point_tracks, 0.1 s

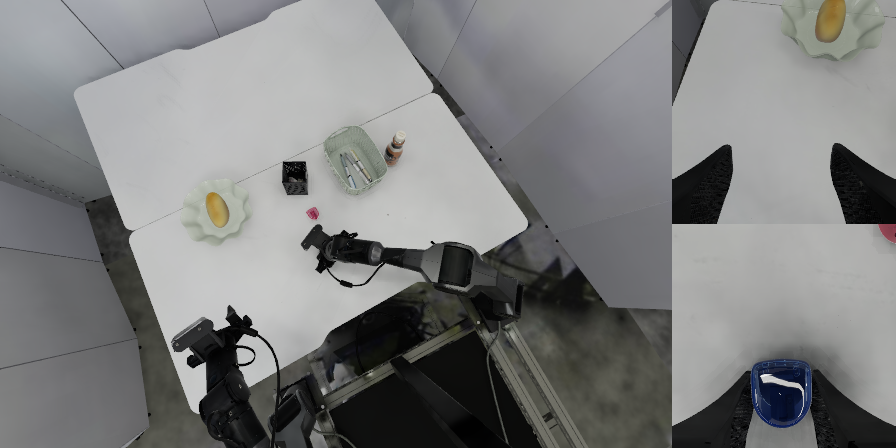R -27 89 917, -20 13 97, 57 -79 22, 35. L -272 222 664, -40 -33 86, 81 -57 16, 63. Camera 924, 2 -24 -97
0: (335.0, 250.6, 0.800)
1: (322.6, 259.1, 0.911)
2: (332.6, 245.0, 0.923)
10: (220.9, 358.3, 0.561)
11: (233.6, 309.3, 0.670)
12: (202.1, 331.9, 0.657)

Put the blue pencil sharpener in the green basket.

0: (335.6, 249.3, 0.782)
1: (326.3, 253.6, 0.897)
2: (330.0, 248.4, 0.901)
10: (220.9, 358.3, 0.561)
11: (233.7, 309.3, 0.670)
12: (202.3, 331.8, 0.657)
